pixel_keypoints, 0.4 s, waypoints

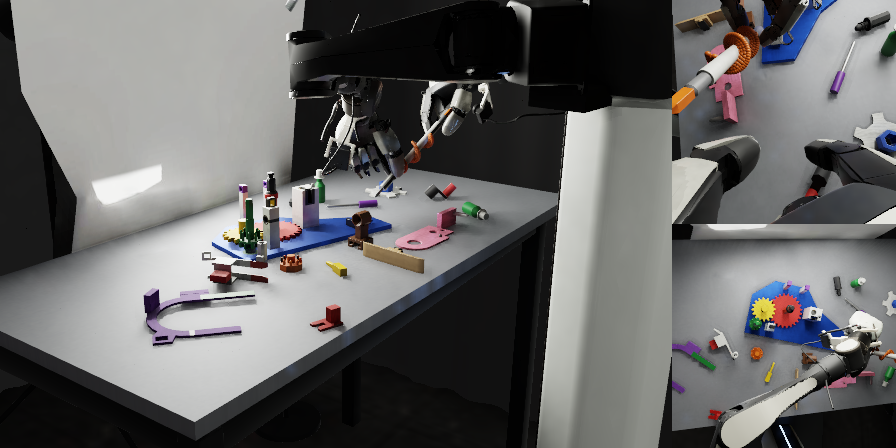R 219 -204 1685, -41 88 -24, -60 -7 80, 34, tips -12 -101 80, -12 -42 86, -23 -74 14, -41 -74 7, -58 -73 -5. L 119 -101 1563, 71 69 15, -31 11 95, 14, tips 14 -91 76, 14 -51 76, 18 -72 14, 35 -73 4, 53 -71 -3. Camera 492, 0 -95 -31

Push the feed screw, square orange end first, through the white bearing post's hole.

R626314474604370464590374463t500501500i500500500 L500393482557421475559415484
